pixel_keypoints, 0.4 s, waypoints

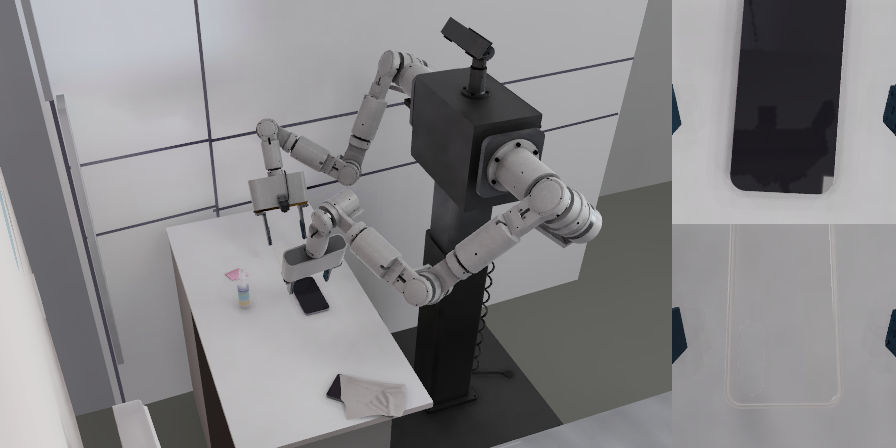R -141 39 2089, 17 98 5, -94 18 -28, 93. L -73 155 1914, -13 51 85, 90 -30 32, 94. Camera 1275, 0 -83 -56

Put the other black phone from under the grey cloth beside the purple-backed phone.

R444459500471515501431526499 L493625408500648416470694390
